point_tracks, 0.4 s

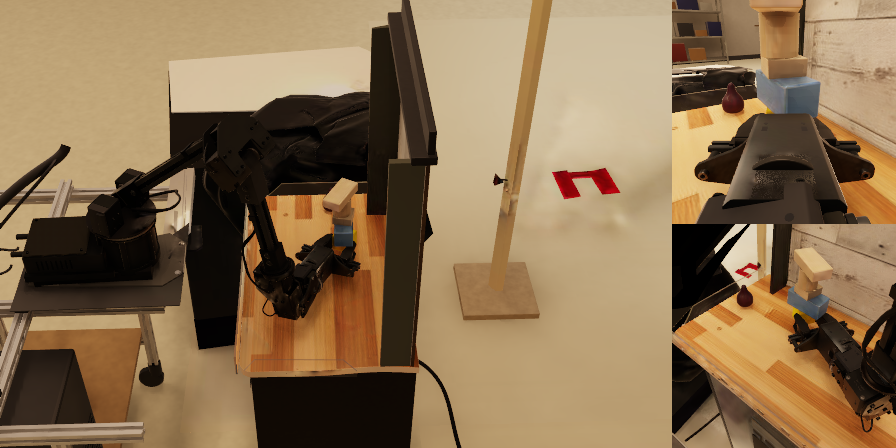R 5 38 1390, 45 -52 72, 89 29 -35, 30. Camera 966, 0 -76 -65
0: (302.8, 291.2, 1.304)
1: (325.3, 242.9, 1.399)
2: (353.3, 252.4, 1.382)

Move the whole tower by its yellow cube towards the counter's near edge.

0: (300.6, 293.7, 1.301)
1: (324.9, 245.3, 1.394)
2: (347.1, 252.6, 1.381)
